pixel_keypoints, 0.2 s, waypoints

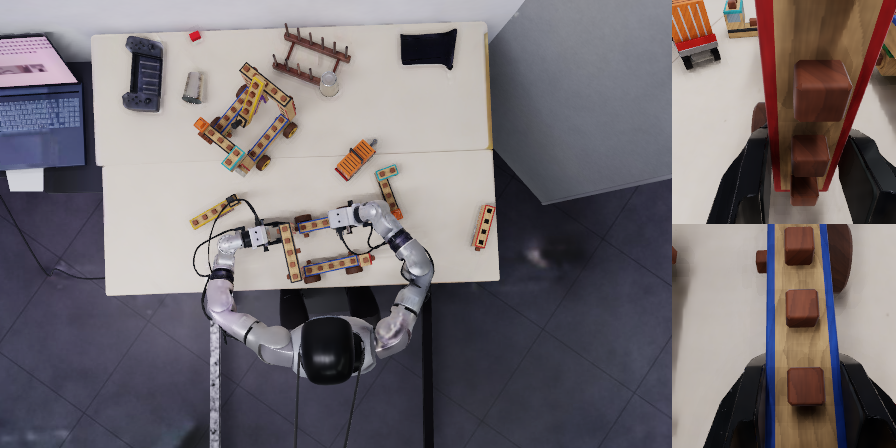R -9 -7 1450, -68 18 71, -21 -98 4, 31. L -140 18 1427, 94 -21 28, 22 97 -2, 31. Camera 1505, 0 -5 -100

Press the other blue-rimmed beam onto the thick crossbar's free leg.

R528484500499501499497491498 L412523500454515499452504499
